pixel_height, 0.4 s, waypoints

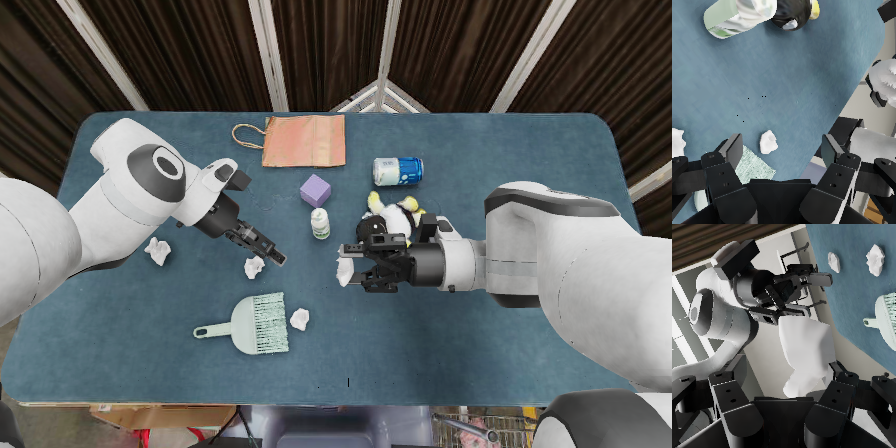R 18 638 183, -100 0 -1, 0 94 -35, 66. L -124 705 222, 63 70 -34, 57 -72 -40, 70. Camera 849, 0 93 38, 100 0 0

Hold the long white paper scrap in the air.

R347265211501500500501 L289254166448455461501
